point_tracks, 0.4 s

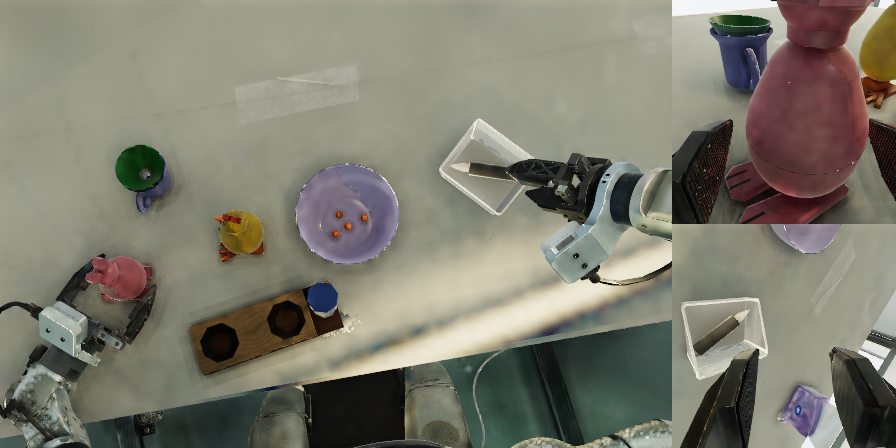R 203 -45 670, -60 -17 78, -63 -50 -59, 40. L -263 68 784, 49 -81 32, 87 48 -12, 72. Camera 822, 0 -22 -98
0: (636.5, 197.7, 0.576)
1: (539.6, 196.5, 0.688)
2: (513.9, 166.1, 0.652)
10: (64.7, 363.5, 0.745)
11: (156.2, 296.7, 0.779)
12: (94.7, 260.6, 0.790)

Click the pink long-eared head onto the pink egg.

0: (636.3, 197.7, 0.576)
1: (539.5, 196.8, 0.688)
2: (513.6, 166.2, 0.652)
10: (52.9, 381.5, 0.736)
11: (147.6, 315.1, 0.773)
12: (85.9, 277.4, 0.785)
